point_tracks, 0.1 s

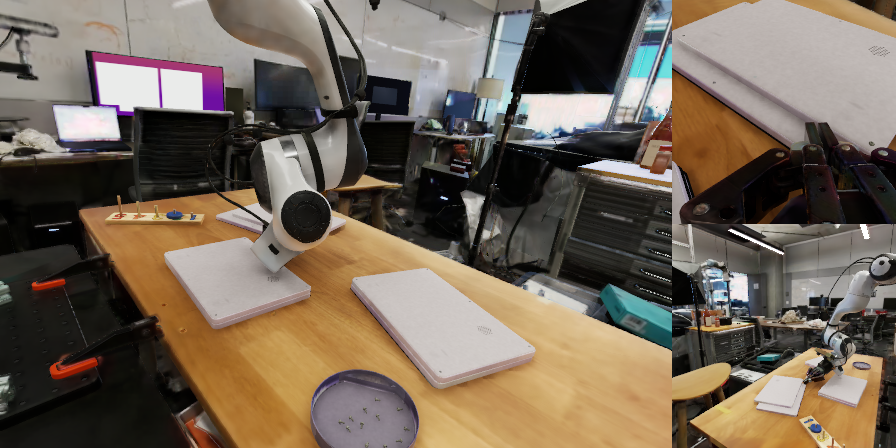R -103 24 809, -19 10 98, 98 2 19, 2. Camera 333, 8 -94 -34
0: (295.3, 229.9, 0.692)
1: (286.5, 234.1, 0.807)
2: (296.2, 234.3, 0.811)

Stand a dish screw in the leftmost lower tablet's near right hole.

0: (295.3, 230.8, 0.692)
1: (286.8, 234.7, 0.808)
2: (295.6, 234.9, 0.812)
